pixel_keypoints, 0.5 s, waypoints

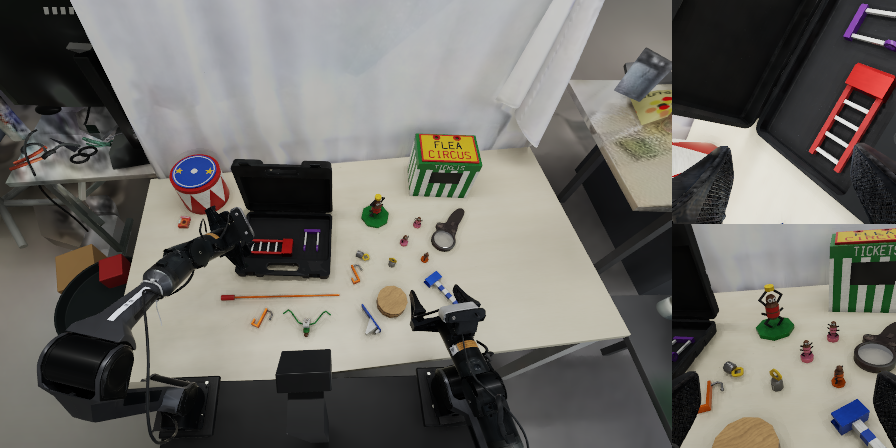R 228 161 804, -19 -65 74, 98 -9 18, 99. L -241 19 898, 22 -20 96, 48 87 8, 69. Camera 950, 0 -54 -84

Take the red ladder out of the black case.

R622675500 L370553499409555496387508500
